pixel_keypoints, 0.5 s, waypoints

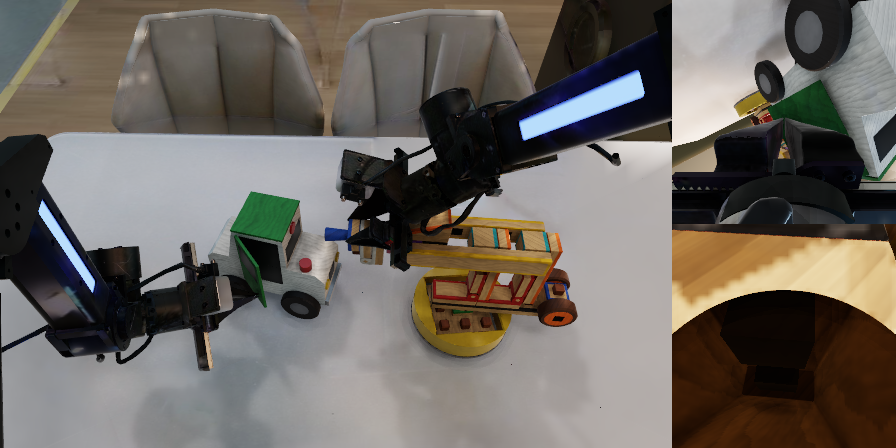R 27 7 659, -68 37 63, -9 81 -57, 31. L -122 104 712, 86 -7 51, -20 -96 20, 0. Camera 702, 0 -64 -76

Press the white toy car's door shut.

R548437494499506495498523521 L349607521431577519434598519
